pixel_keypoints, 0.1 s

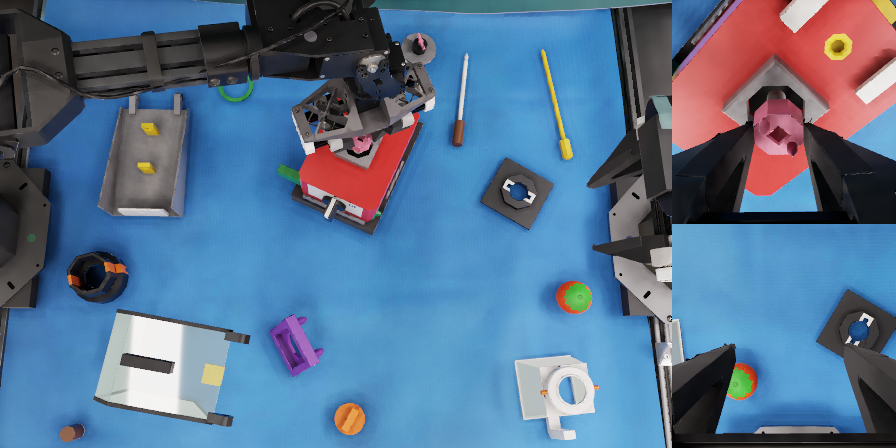R 263 -10 586, -51 19 84, 1 -97 23, 59. L 30 -105 711, 0 24 97, 94 -34 9, 25. Camera 790, 1 -22 -97

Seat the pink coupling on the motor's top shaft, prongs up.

R876441500767548499760426501 L529306508531370505516377508
